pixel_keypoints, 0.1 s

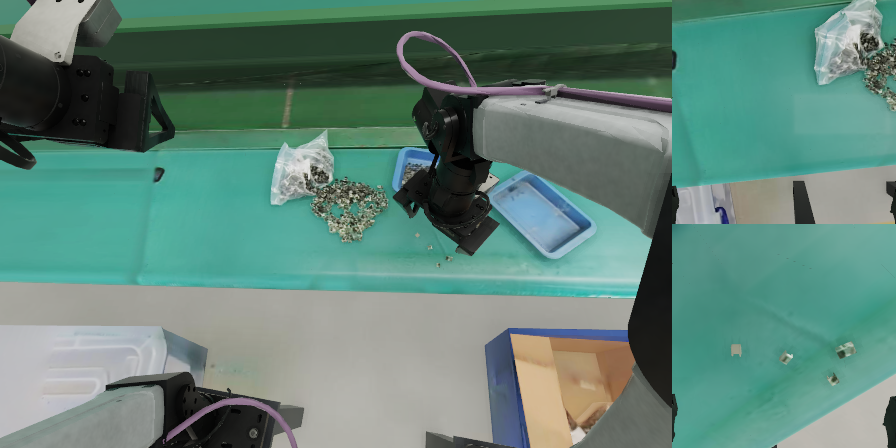R 165 8 548, 7 48 87, 70 60 -39, 90. L -223 -102 351, 12 -1 99, 99 11 -12, 90. Camera 559, -8 -47 -88

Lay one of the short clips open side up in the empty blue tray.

R617444500575480498627538502
